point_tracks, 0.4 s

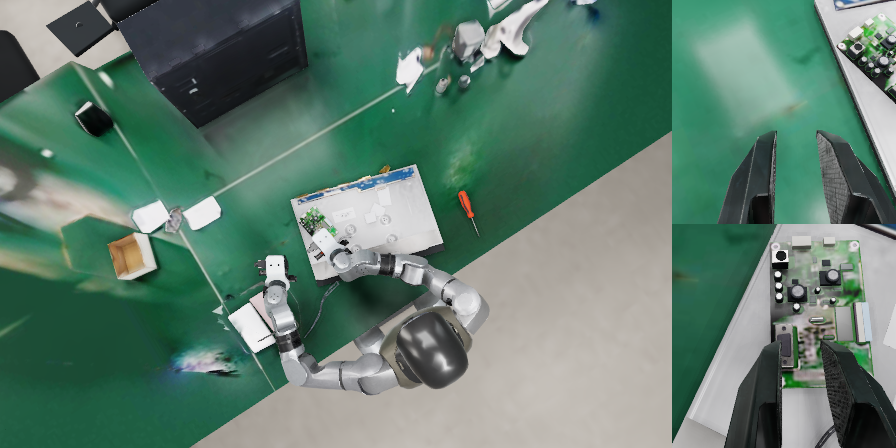R -44 45 1289, -43 -44 79, 76 -65 6, 20. L -162 97 1247, -3 -63 77, 100 -3 2, 21. Camera 1338, 0 -10 -100
0: (338.9, 258.8, 1.195)
1: (316.4, 243.3, 1.288)
2: (326.6, 234.5, 1.291)
10: (277.3, 288.1, 1.155)
11: (287.3, 257.0, 1.248)
12: (273.3, 257.4, 1.247)

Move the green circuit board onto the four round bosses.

0: (338.0, 260.0, 1.195)
1: (315.0, 244.5, 1.287)
2: (324.9, 235.6, 1.289)
10: (277.1, 288.2, 1.154)
11: (286.8, 257.0, 1.247)
12: (273.2, 257.5, 1.246)
